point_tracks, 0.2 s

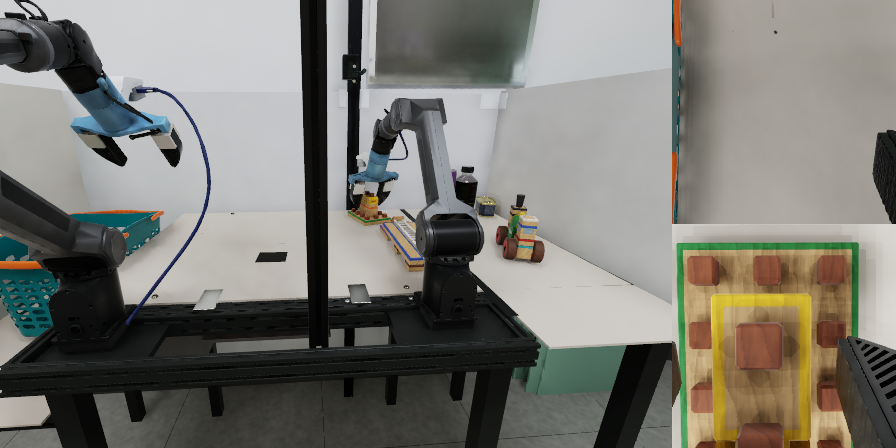R 105 -71 1074, -15 78 61, 92 -12 38, 65. L -387 -132 673, 1 50 87, 100 0 -1, 95. Camera 318, 0 -95 -31
0: (376.2, 170.0, 1.001)
1: (356.3, 203.4, 1.058)
2: (379.2, 201.0, 1.090)
10: (112.3, 113.5, 0.569)
11: (175.3, 159.7, 0.672)
12: (119.6, 159.9, 0.673)

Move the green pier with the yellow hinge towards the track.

0: (376.8, 171.6, 1.003)
1: (356.9, 205.1, 1.058)
2: (380.1, 202.7, 1.091)
10: (112.3, 113.4, 0.569)
11: (175.4, 159.6, 0.672)
12: (119.4, 159.8, 0.673)
